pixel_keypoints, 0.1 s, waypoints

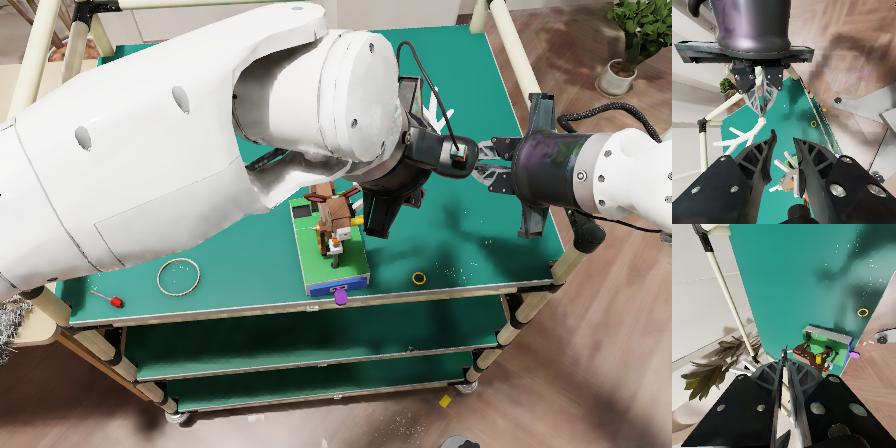R 159 -76 623, -51 -18 84, -1 98 20, 7. L 88 -51 560, 42 14 89, -23 97 -4, 23. Camera 746, 1 -51 -86

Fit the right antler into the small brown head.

R726427484627399472628425473 L544382500578462499588396500
